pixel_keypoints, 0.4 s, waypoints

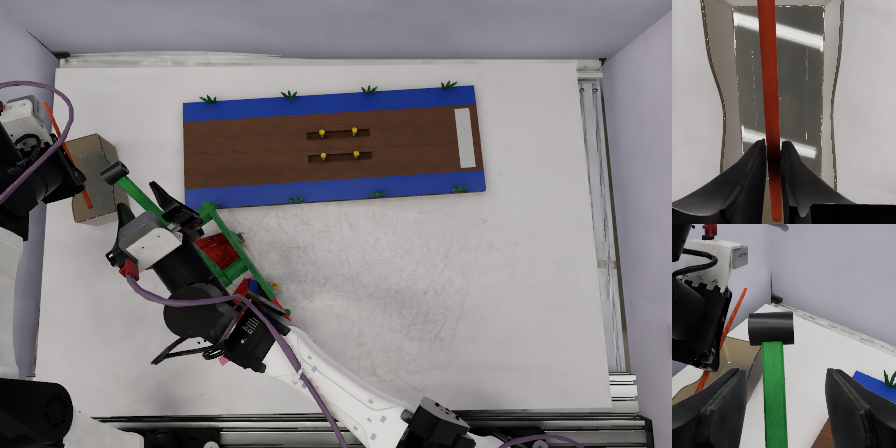R -268 -33 576, -59 -81 -1, 80 -59 10, 45. L -464 -88 752, -17 -43 89, 96 -28 5, 6. Camera 841, 1 -13 -99

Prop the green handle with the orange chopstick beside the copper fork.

R357569500284485500326442500 L207467475244426478232431479
